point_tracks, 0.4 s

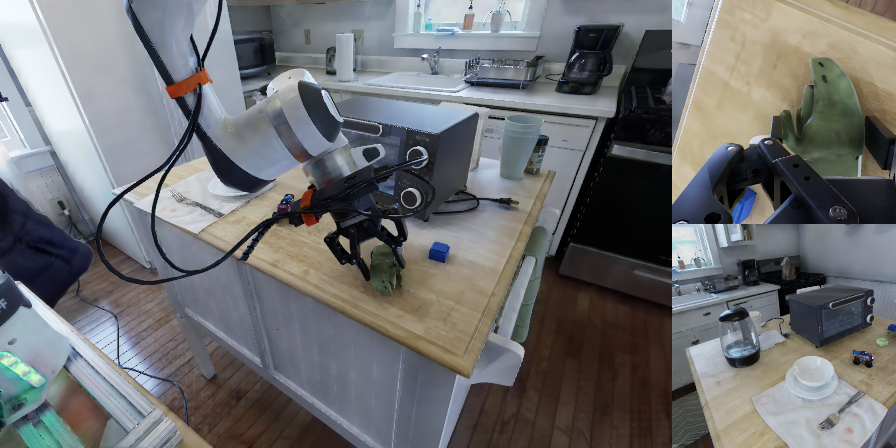R 84 78 577, 47 87 18, -84 37 39, 62. Camera 410, -3 -85 -53
0: (352.6, 208.6, 0.556)
1: (406.5, 261.6, 0.561)
2: (363.6, 276.8, 0.593)

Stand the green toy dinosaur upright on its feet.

0: (363.8, 192.9, 0.538)
1: (395.4, 258.6, 0.557)
2: (371.2, 262.4, 0.573)
